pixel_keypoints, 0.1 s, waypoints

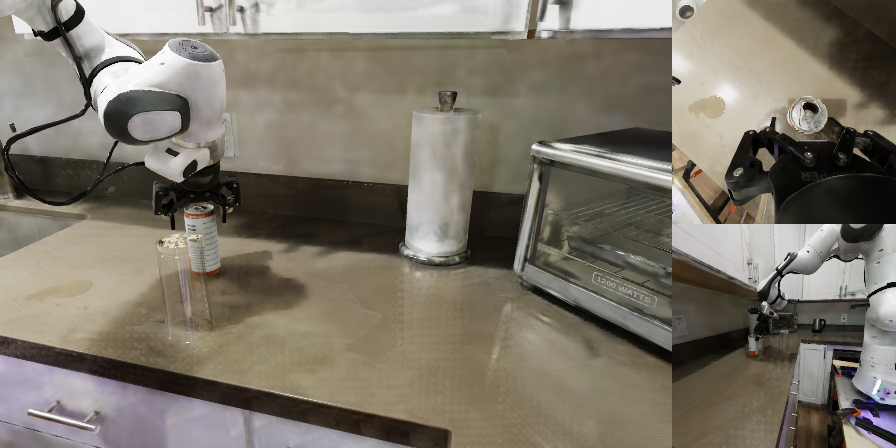R -260 -1 872, -20 69 70, 92 -13 38, 88. Camera 426, 0 -93 -37

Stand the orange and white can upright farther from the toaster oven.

R365435516339509520393498516
